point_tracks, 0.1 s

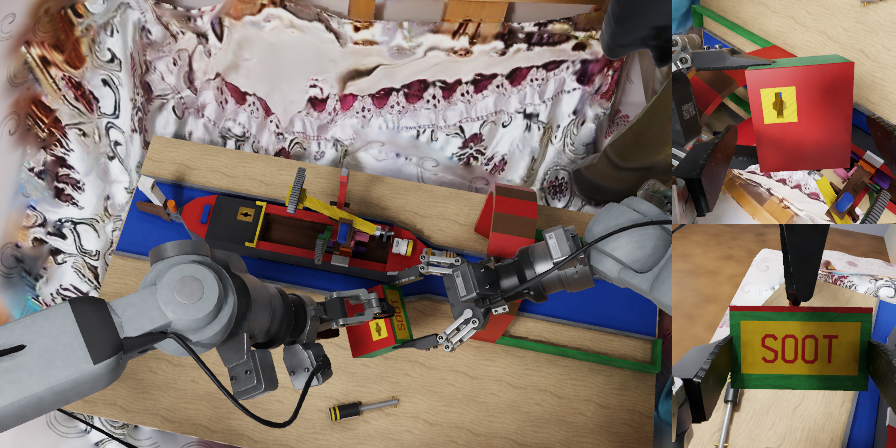R 69 117 993, -90 31 30, -22 -93 31, 76. L 35 120 981, 60 12 79, -77 35 53, 82. Camera 1290, 0 -40 -92
0: (482.3, 289.5, 0.957)
1: (400.1, 354.1, 0.978)
2: (381.9, 280.5, 1.008)
10: (303.5, 318.3, 0.886)
11: (332.9, 332.0, 1.008)
12: (397.7, 308.2, 0.954)

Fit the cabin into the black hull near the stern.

0: (482.5, 289.5, 0.957)
1: (396.2, 337.9, 0.984)
2: (385.8, 295.8, 1.001)
10: (309.3, 318.5, 0.895)
11: (337.5, 332.5, 1.017)
12: (402.2, 308.6, 0.963)
